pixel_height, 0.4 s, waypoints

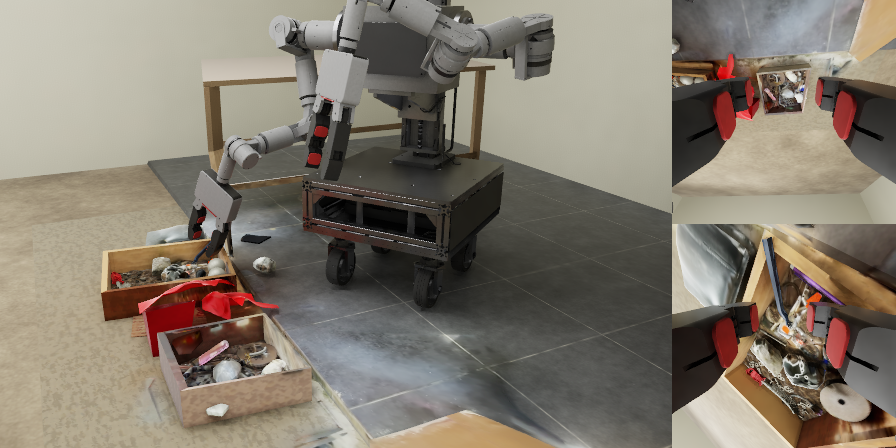R -489 851 2121, -34 90 27, 70 44 -56, 86. L -39 404 1517, -22 97 -10, 34 -2 -94, 106. Base. Camera 949, 0 34 94, 100 0 0

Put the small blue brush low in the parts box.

R201249080499503500486 L321168545
